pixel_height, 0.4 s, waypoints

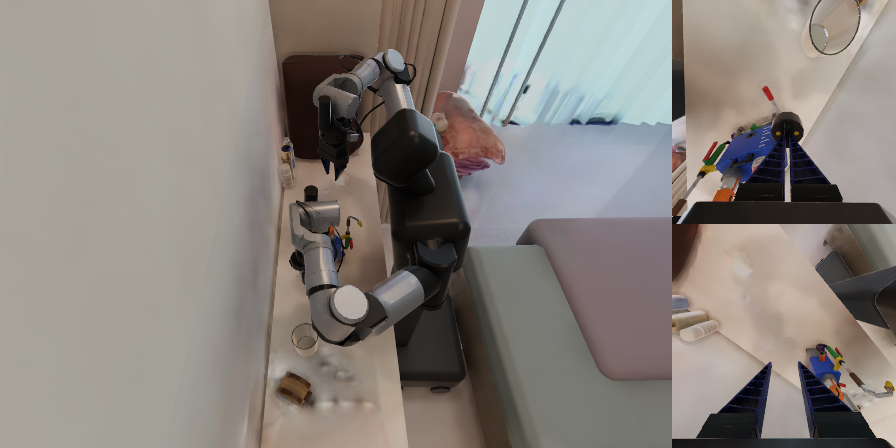R -12 866 875, 1 100 1, 71 0 -71, 40. L -79 946 536, -7 100 -5, -90 -8 -42, 8. Camera 1118, 0 79 61, 100 0 0

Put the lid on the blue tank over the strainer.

R333175253500500500501 L313240219507450496492
